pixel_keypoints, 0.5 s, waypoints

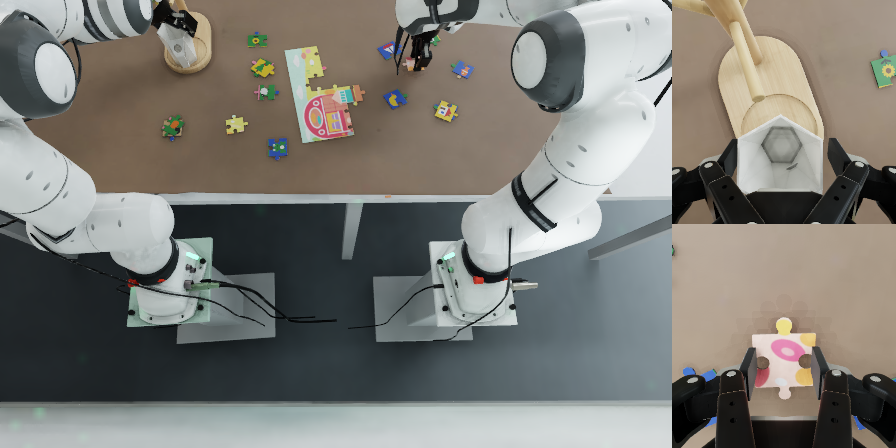R 226 -459 1094, -1 33 94, 8 94 -33, 45. L -425 -518 1044, 7 -1 100, 97 22 -6, 88. Camera 913, 1 -33 -94

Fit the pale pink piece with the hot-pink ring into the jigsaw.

R589206500578246499581270501 L318177491360219491322208492
